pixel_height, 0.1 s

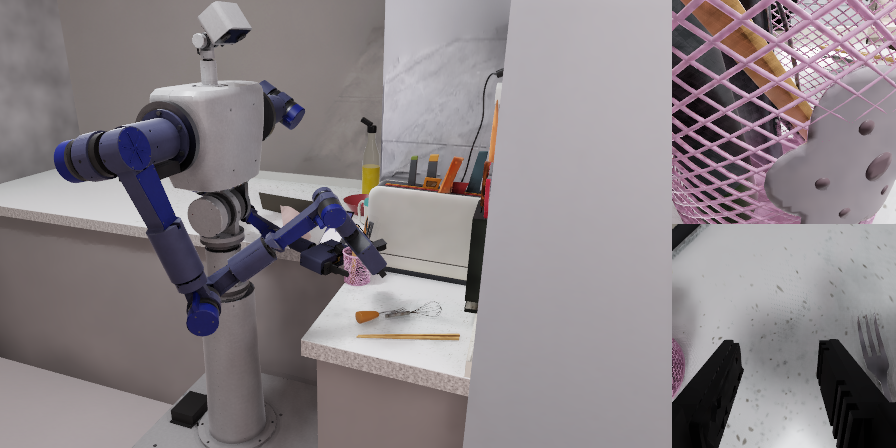R 112 570 1212, 50 80 35, 39 15 -91, 29. L 53 633 1356, 76 8 -64, -64 -1 -77, 81. Camera 670, 0 34 94, 100 0 0

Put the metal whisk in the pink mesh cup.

R392275100485512531499 L354268037500500500493
